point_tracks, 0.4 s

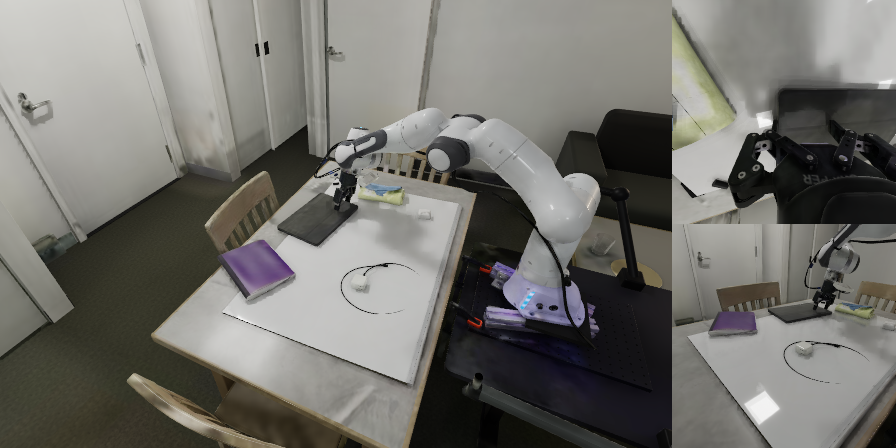R 25 -72 1527, -19 85 48, -50 34 -80, 88. Camera 884, -1 -80 -61
0: (347.7, 181.6, 1.469)
1: (347.8, 203.5, 1.570)
2: (335.5, 211.0, 1.484)

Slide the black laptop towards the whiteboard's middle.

0: (349.6, 188.4, 1.422)
1: (350.2, 211.0, 1.520)
2: (335.5, 217.9, 1.438)
